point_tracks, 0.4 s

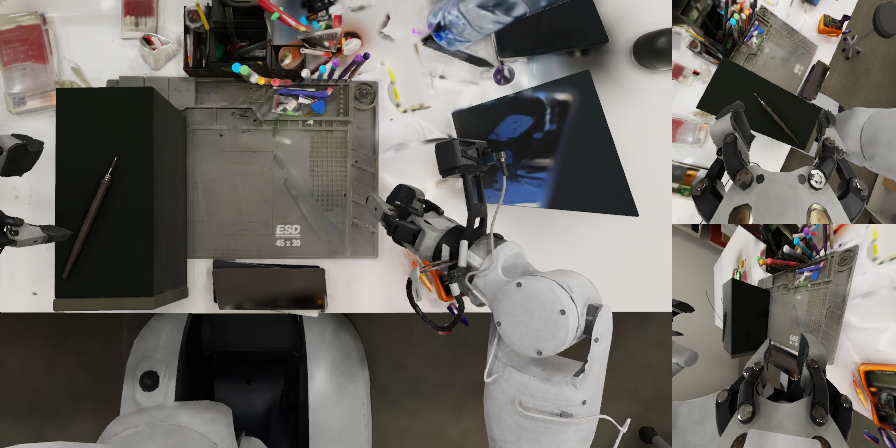R 60 -29 674, -64 -49 60, 71 -7 70, 36. L -311 -33 570, 67 -10 73, 43 86 -28, 90. Camera 861, 1 -4 -100
0: (454.2, 249.3, 0.602)
1: (367.8, 202.1, 0.654)
2: (395.9, 200.6, 0.693)
10: (-89.1, 201.8, 0.482)
11: (65.0, 237.5, 0.555)
12: (36.7, 152.9, 0.586)

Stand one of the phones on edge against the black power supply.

0: (438.0, 240.1, 0.629)
1: (347.2, 201.2, 0.662)
2: (365.6, 207.4, 0.710)
10: (52.7, 228.9, 0.501)
11: (162.6, 290.8, 0.581)
12: (155.6, 199.4, 0.614)
